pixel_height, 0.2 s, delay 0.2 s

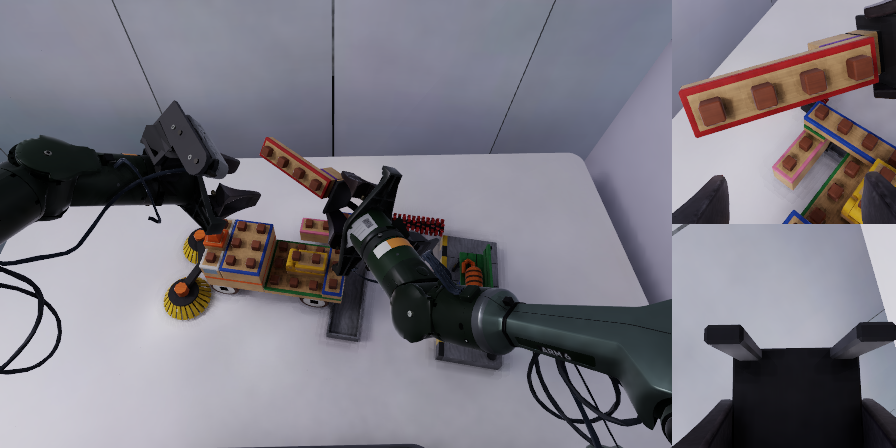R 10 482 368, -40 27 87, -40 81 -43, 51. L -131 446 365, 69 57 44, 52 2 -85, 59. Camera 704, 0 83 55, 100 0 0

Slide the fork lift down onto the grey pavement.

R325212196469514527459 L235181245495489497501
